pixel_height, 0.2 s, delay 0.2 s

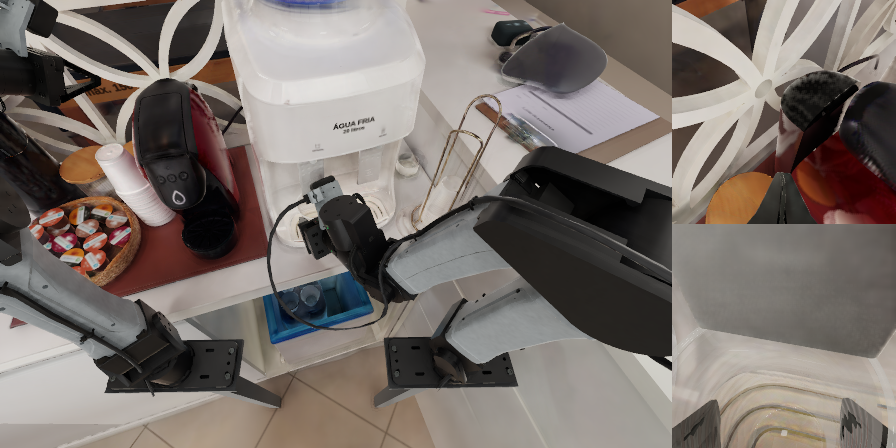R -40 498 351, -46 44 77, 86 -1 51, 60. L -407 286 478, 38 54 75, 89 -2 -45, 0. Camera 571, 0 83 55, 100 0 0

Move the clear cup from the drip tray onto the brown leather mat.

R322221075500500500499 L091080284
